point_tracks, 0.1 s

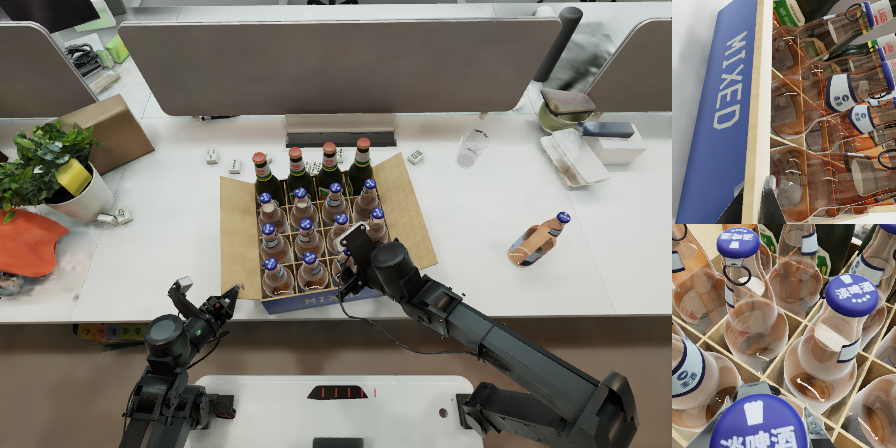R 25 72 763, -55 -26 79, 73 -61 31, 40. L -222 148 767, 40 -55 73, 56 -48 -67, 4. Camera 896, 0 -48 -87
0: (383.9, 277.5, 0.668)
1: (337.7, 265.5, 0.754)
2: (357.4, 248.2, 0.772)
10: (197.0, 334.2, 0.679)
11: (236.8, 289.4, 0.759)
12: (232.8, 293.3, 0.775)

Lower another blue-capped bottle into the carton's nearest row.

0: (382.8, 278.8, 0.675)
1: (343.7, 261.3, 0.768)
2: (350.2, 255.5, 0.774)
10: (196.9, 334.2, 0.679)
11: (236.4, 289.7, 0.760)
12: (233.1, 292.9, 0.773)
